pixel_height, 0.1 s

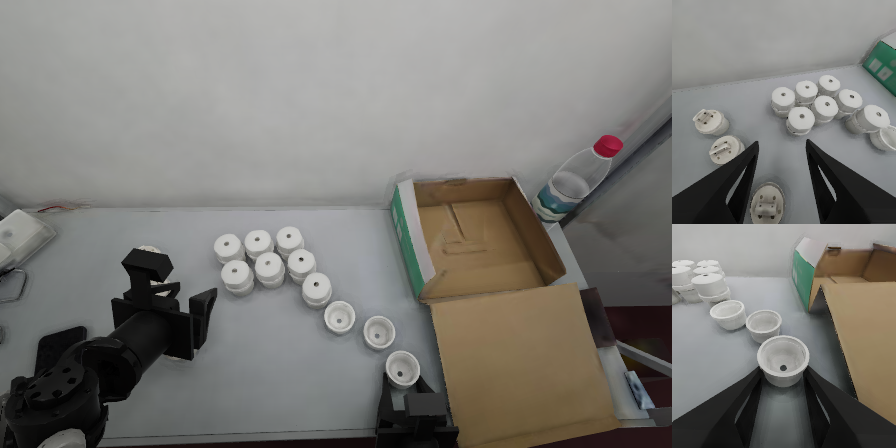R 116 549 70, -2 43 90, 100 -1 3, 46. L -197 468 177, 18 60 78, 98 -3 -21, 57. Camera 565, 2 84 54, 100 -3 0

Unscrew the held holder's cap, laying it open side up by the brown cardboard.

R399381012501499501456 L219293097493491500501
